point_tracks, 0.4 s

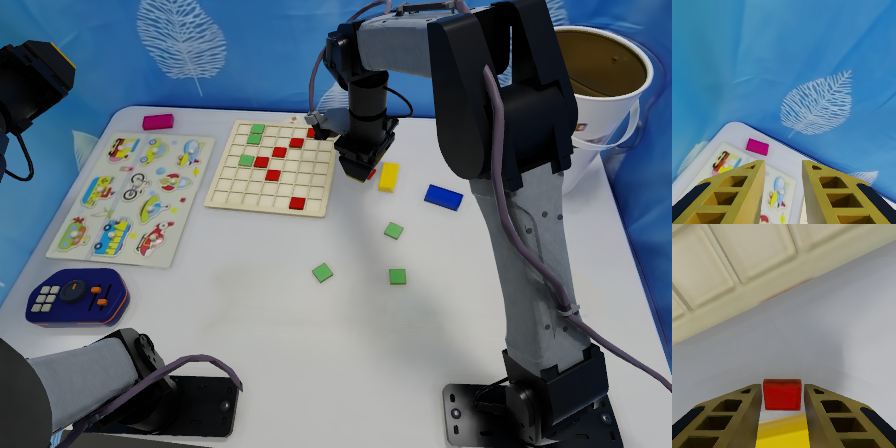R 53 -98 712, 4 56 83, 53 -71 46, 27. L -364 -198 507, -4 -64 77, 88 -39 -28, 24. Camera 555, -4 -55 -84
0: (367.5, 115.3, 0.612)
1: (359.2, 177.4, 0.701)
2: (372.4, 160.0, 0.722)
10: (-12.3, 106.6, 0.415)
11: (59.4, 58.6, 0.501)
12: (35.9, 75.8, 0.513)

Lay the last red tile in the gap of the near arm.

0: (368.6, 98.2, 0.584)
1: (358.9, 159.8, 0.679)
2: (369.4, 145.7, 0.695)
10: (-12.4, 106.4, 0.415)
11: (78.7, 44.0, 0.491)
12: (17.6, 88.5, 0.523)
